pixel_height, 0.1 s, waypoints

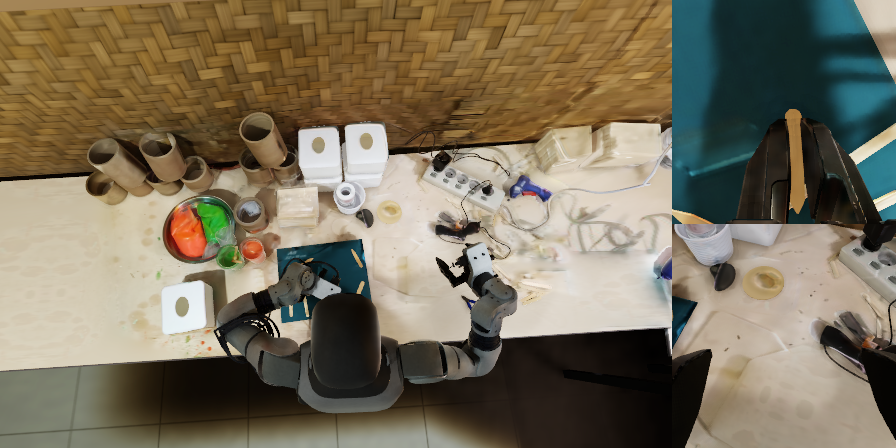R 291 889 206, -35 59 73, 91 4 41, 82. L -55 1062 130, 27 95 -15, -43 -2 -90, 7. Camera 1089, -1 95 30, 100 1 0

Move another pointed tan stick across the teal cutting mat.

R454254200 L312290038506492510522
